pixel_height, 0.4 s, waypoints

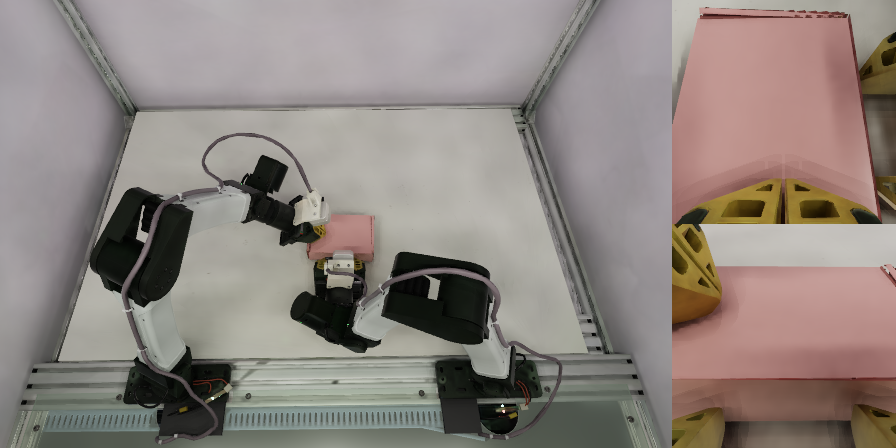R 8 830 365, 3 30 95, 100 -1 -3, 56. L -36 798 423, 76 65 -3, -3 -1 -100, 0. Camera 852, 0 87 49, 100 0 0

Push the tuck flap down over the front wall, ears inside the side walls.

R340262020499499500501 L321232058500500500500
